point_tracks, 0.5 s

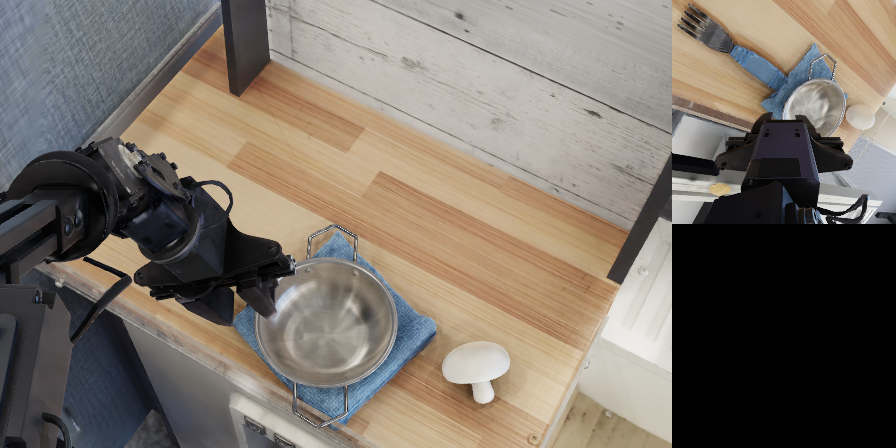R -62 50 621, 36 47 80, 93 -19 -30, 28. Camera 616, 0 -52 -86
0: (149.1, 212.5, 0.524)
1: (210.8, 306.1, 0.628)
2: (275.8, 294.1, 0.614)

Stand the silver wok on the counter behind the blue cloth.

0: (174.6, 237.7, 0.546)
1: (248.5, 322.2, 0.645)
2: (275.0, 317.8, 0.639)
